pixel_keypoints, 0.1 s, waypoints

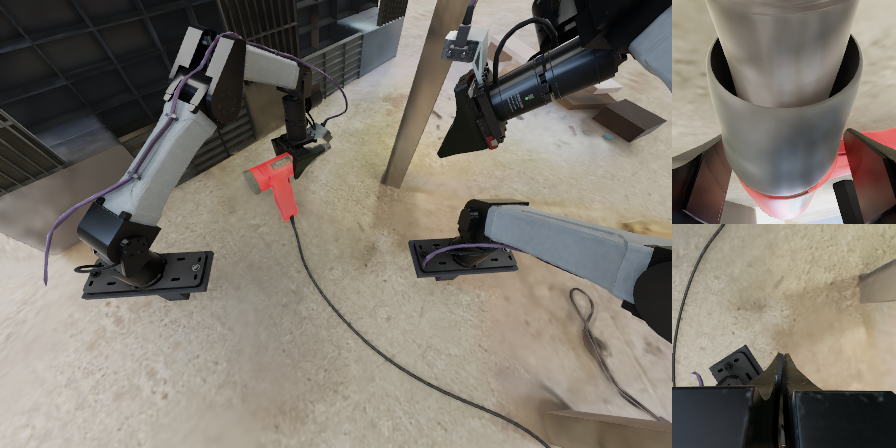R 186 -129 414, -65 16 74, 46 -69 55, 0. L -141 -172 740, -2 69 72, 63 57 -53, 87. Camera 572, 4 -53 -85

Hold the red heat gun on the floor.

R695337500606393501609384501 L449359501464427508445403503
